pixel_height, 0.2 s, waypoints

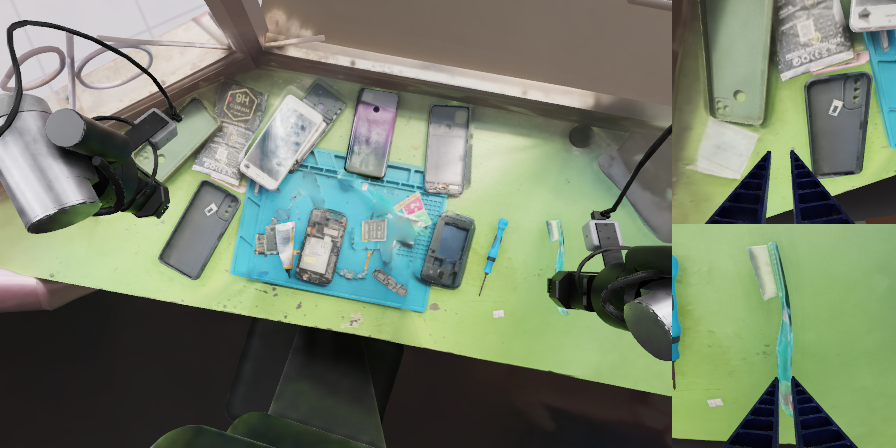R 382 722 -112, 0 100 0, 100 0 -3, 14. L -294 684 47, 0 100 0, 80 0 -61, 21. Camera 758, 0 100 -1, 100 0 0

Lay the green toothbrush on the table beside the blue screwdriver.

R562286036500501500486 L154191074500500500501
